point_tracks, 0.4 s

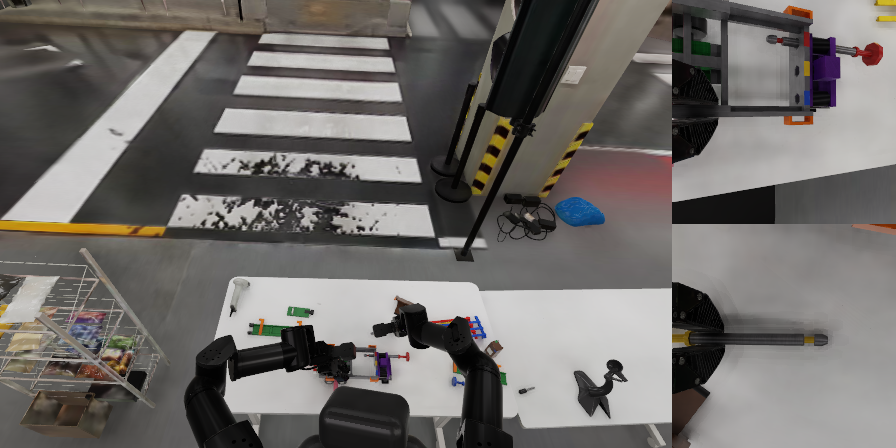R 256 450 1480, -5 36 93, -21 -92 34, 11. L 33 561 1279, 48 61 63, -2 73 -69, 12. Camera 1398, 3 -69 -72
0: (401.6, 325.9, 1.368)
1: (396.3, 331.9, 1.475)
2: (394.3, 324.6, 1.485)
10: (329.2, 362.9, 1.203)
11: (344.9, 378.8, 1.268)
12: (344.9, 369.9, 1.290)

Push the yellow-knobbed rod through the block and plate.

0: (409.0, 326.0, 1.305)
1: (402.5, 330.7, 1.413)
2: (401.4, 325.7, 1.420)
10: (329.2, 362.9, 1.203)
11: (344.9, 377.1, 1.272)
12: (344.9, 371.6, 1.286)
